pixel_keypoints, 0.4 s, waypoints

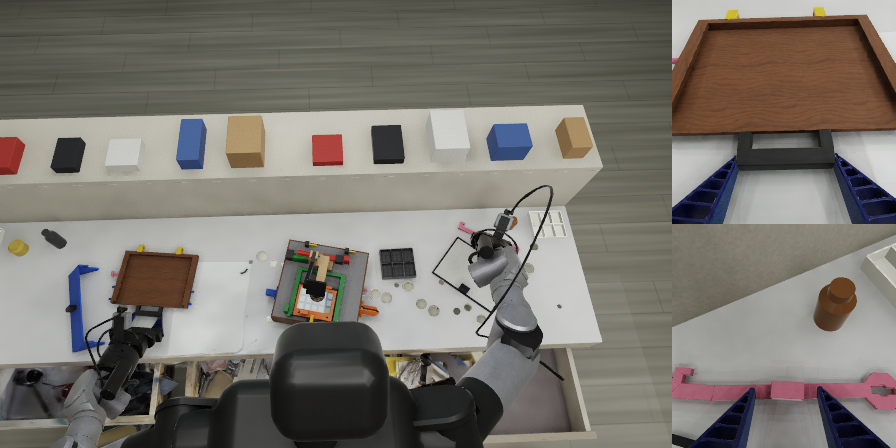R 480 43 1432, 28 -29 92, 92 36 -16, 50. L -547 265 1339, 5 -53 84, 100 6 -3, 76. Camera 1341, 1 -42 -91

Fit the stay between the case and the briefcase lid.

R655540503642513503665527502 L295682500322636500304635500
